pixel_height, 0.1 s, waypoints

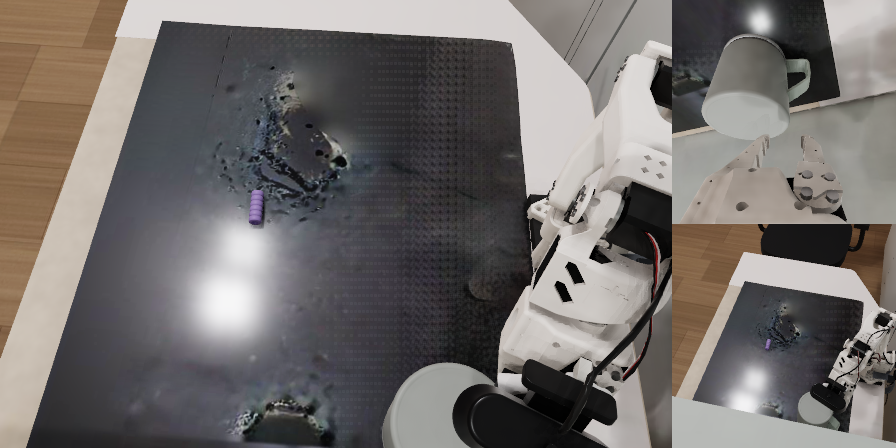R 131 394 54, -25 84 -49, 90 1 -43, 28. Camera 526, 0 89 45, 100 0 0

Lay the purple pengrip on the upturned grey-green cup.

R475404134499532489501
